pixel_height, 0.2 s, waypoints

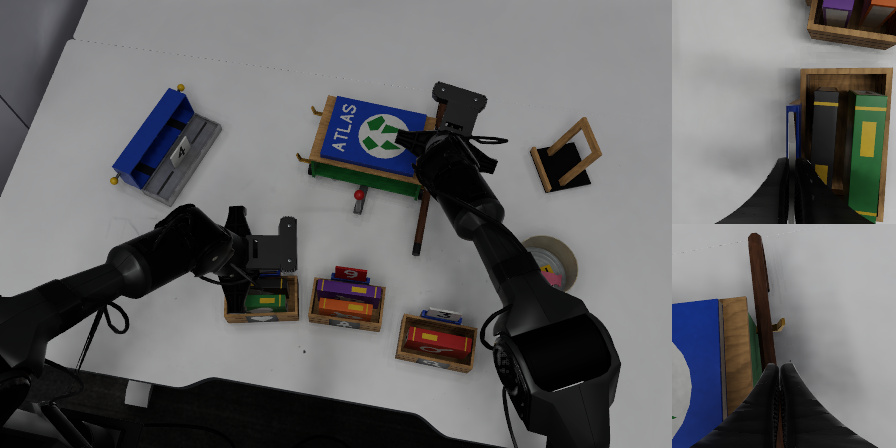R 168 807 468, 17 79 59, 94 5 -33, 0. L -120 842 283, 17 97 18, 3 18 -98, 2. Camera 944, 0 92 38, 100 0 0

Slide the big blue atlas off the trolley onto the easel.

R439137139505493495501 L254267102499498500498
